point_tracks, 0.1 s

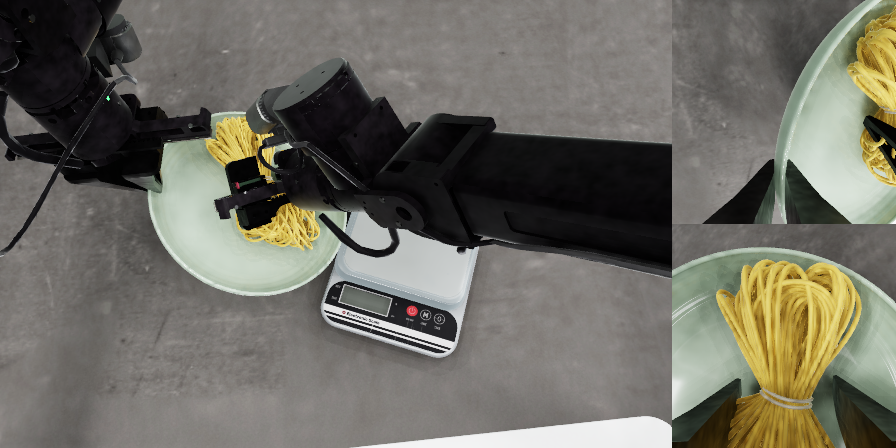R -75 -41 583, -60 -3 80, 77 -29 57, 52. L -171 -37 535, 18 42 89, 98 -8 -16, 6. Camera 612, 0 -43 -90
0: (332.6, 179.7, 0.487)
1: (229.8, 192.3, 0.562)
2: (290.4, 174.2, 0.603)
10: (75.2, 105.7, 0.428)
11: (163.7, 182.5, 0.533)
12: (137.3, 185.2, 0.537)

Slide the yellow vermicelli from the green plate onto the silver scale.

0: (330.1, 179.0, 0.486)
1: (246.0, 184.9, 0.573)
2: (271.7, 177.3, 0.590)
10: (75.4, 105.9, 0.428)
11: (160.5, 183.2, 0.533)
12: (140.3, 185.2, 0.536)
